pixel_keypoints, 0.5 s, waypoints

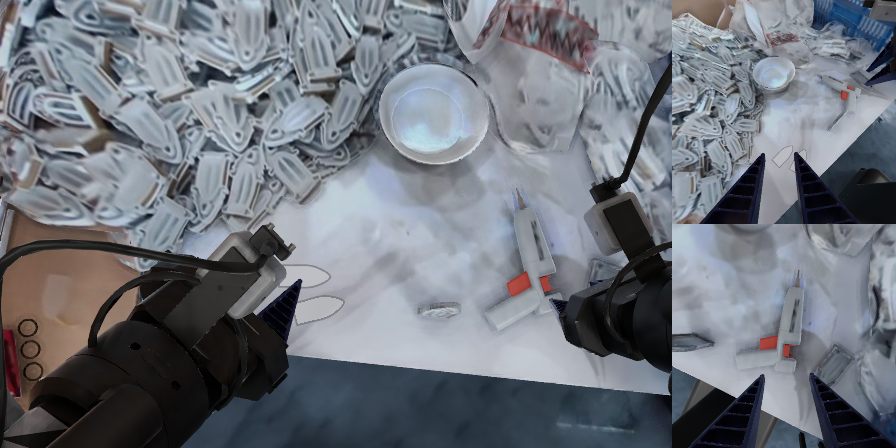R 239 70 800, -27 -10 96, 91 -35 22, 46. L -46 40 655, 49 -42 76, 72 69 -8, 31. Camera 832, 14 -22 -97

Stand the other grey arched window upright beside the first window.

R838641554750590556813612546 L352692500465602500424544500
